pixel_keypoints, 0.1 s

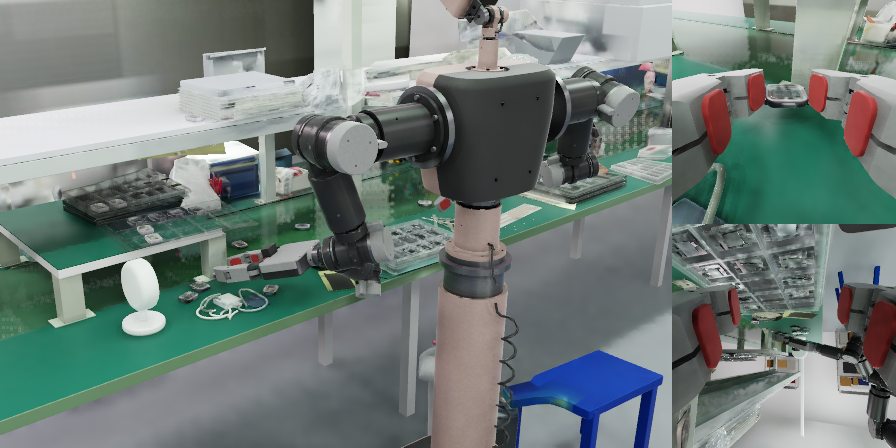R 329 -30 2246, -74 67 -11, 41 32 -85, 105. L -292 117 2056, -88 14 45, 40 -31 86, 44. Base. Camera 860, 0 -94 -34

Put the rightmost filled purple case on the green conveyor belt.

R644443500604475498625493502 L435555504406555506393566511 B500500500
